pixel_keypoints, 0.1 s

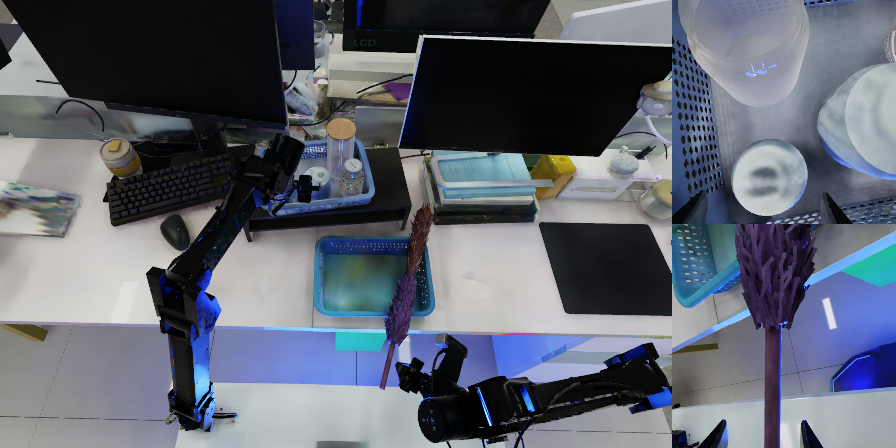R 140 293 794, -46 -9 88, 72 55 43, 38. L -119 -78 936, 0 0 100, 100 4 0, 59. Camera 953, 2 -52 -85

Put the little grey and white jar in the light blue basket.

R620769478566715481586732481 L437447453466451457429447460
